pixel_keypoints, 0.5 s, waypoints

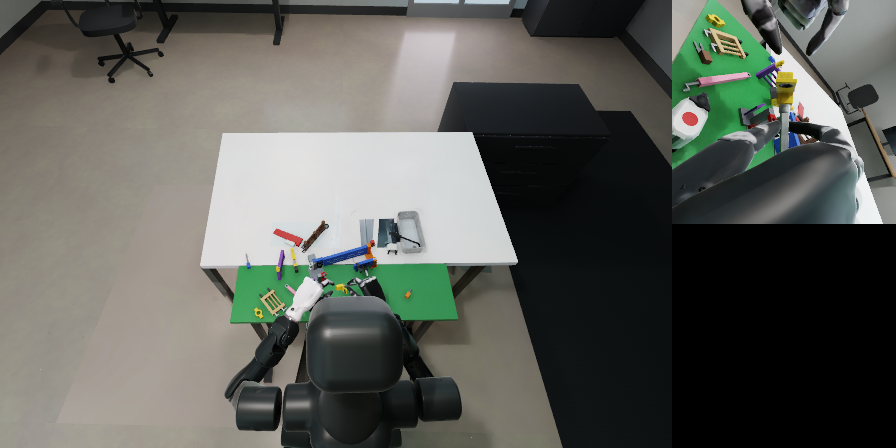R 40 217 1186, -86 -21 46, 7 -95 -30, 6, tips 3 97 164, 2 126 182, -10 96 122, -27 101 119, -48 106 117. L -12 218 1141, 75 -8 65, 17 -93 -32, 22, tips -4 103 163, -3 146 172, 7 110 114, 24 113 115, 42 111 114. Camera 1249, 1 -56 -83

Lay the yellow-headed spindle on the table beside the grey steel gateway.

R543611498512593495512588497t500500500 L469607501498585499496605502t500500500i500500500
